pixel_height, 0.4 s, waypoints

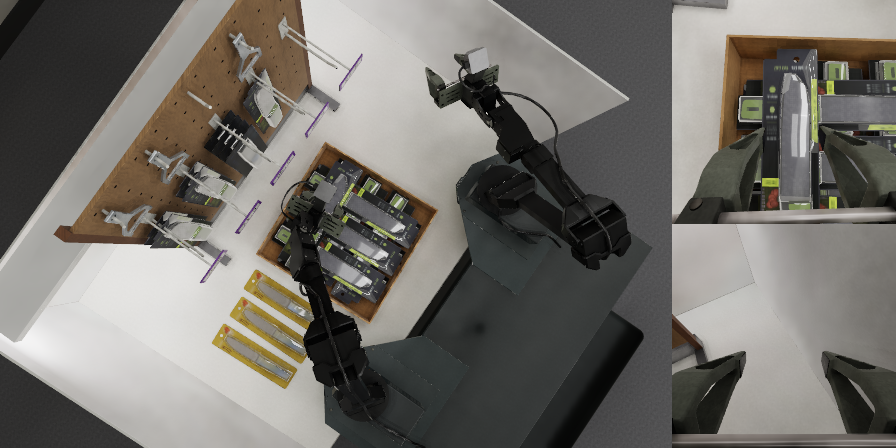R 249 1164 421, -41 56 72, 89 9 44, 69. L -23 1333 125, 28 84 46, 87 -3 -49, 54. Camera 1436, 0 100 5, 100 0 0

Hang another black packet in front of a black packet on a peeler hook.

R444066272500500500501 L329206053498504496501
